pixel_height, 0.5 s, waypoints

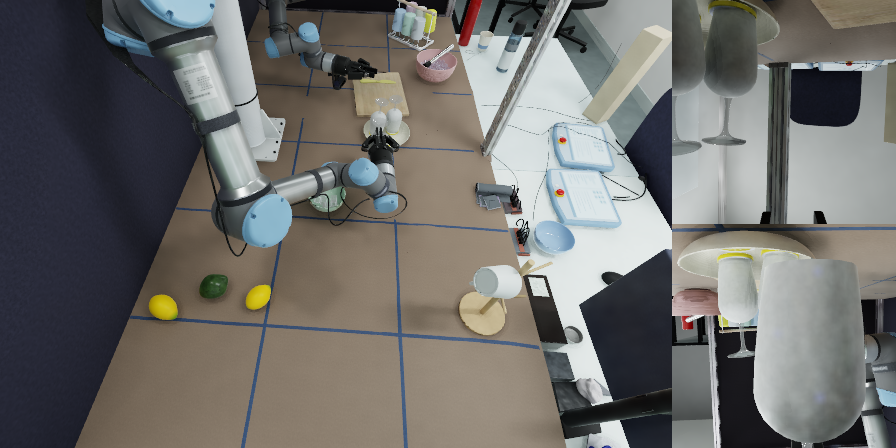R 159 808 967, -1 -8 100, -100 -2 -1, 10. L 161 803 1324, 91 -2 -41, 41 2 91, 32. Camera 1004, 1 82 57, 100 -1 0

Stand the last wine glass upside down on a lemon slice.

R396116167497479495490 L373073201500500500499
